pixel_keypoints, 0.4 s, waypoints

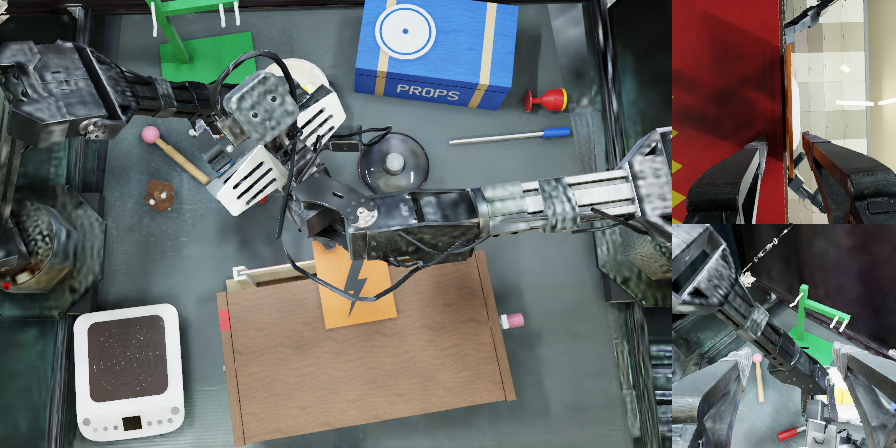R -112 -125 649, -63 -60 49, 74 -66 13, 63. L -10 28 842, 49 86 -18, 0 -20 -98, 27. Camera 949, -1 -21 -98

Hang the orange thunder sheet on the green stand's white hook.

R462419500362364499426285500 L451421501492528517493532485
